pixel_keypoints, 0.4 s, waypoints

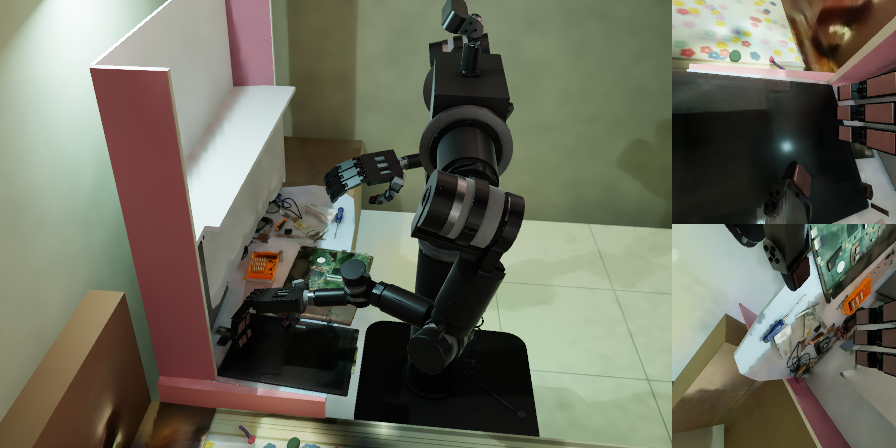R 92 -97 2269, -34 92 -16, -92 -30 26, 104, tips -32 88 164, 32 197 217, 28 223 192, 28 243 161. L -181 312 1848, -29 21 93, 78 -50 36, 88, tips -29 -95 161, 2 -188 193, -4 -213 169, -4 -230 138. Camera 1361, 0 -83 -56

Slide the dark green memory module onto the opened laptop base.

R539410503545463502511448504t499499501i517507505m517508505r517508505 L440654508445643506417672508t500500500i501500500m500500500r500500500
